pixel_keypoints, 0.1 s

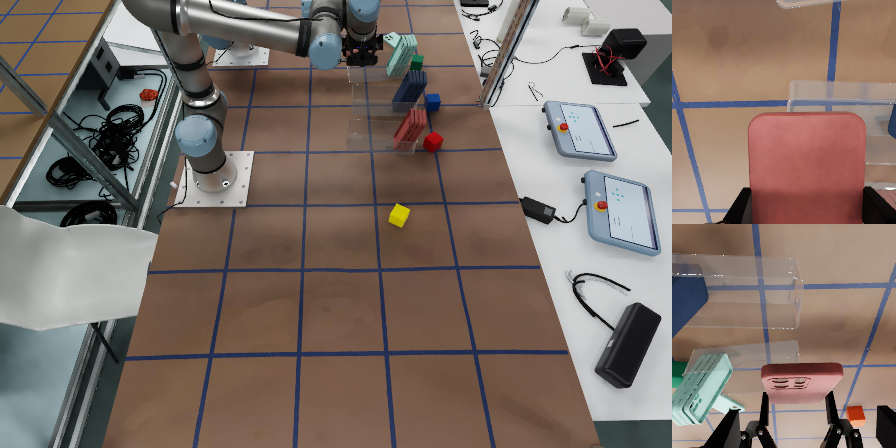R 73 -563 1151, 0 -9 100, -100 2 0, 88. L 73 -610 1266, 2 76 65, 100 -1 -1, 72. Camera 1006, -1 -50 -87

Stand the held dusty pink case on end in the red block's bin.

R525221500538245500507246500 L521193496530249496510250496
